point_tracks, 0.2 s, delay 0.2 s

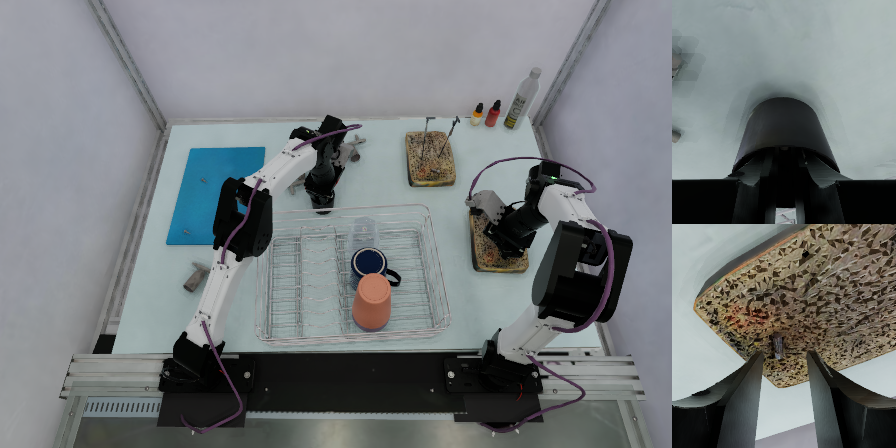R 407 58 999, -20 37 91, 54 -73 42, 34. L -35 -64 1119, 14 32 94, 88 40 -27, 9. Camera 952, -3 -51 -86
0: (538.2, 230.5, 0.890)
1: (501.8, 256.7, 0.988)
2: (510.1, 239.7, 1.010)
10: (314.7, 181.7, 1.007)
11: (327.7, 202.3, 1.115)
12: (318.4, 198.3, 1.123)

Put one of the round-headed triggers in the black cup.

0: (533.9, 234.7, 0.900)
1: (498.2, 261.1, 0.996)
2: (506.4, 244.2, 1.020)
10: (315.0, 183.4, 1.015)
11: (326.0, 203.5, 1.124)
12: (319.6, 200.6, 1.130)
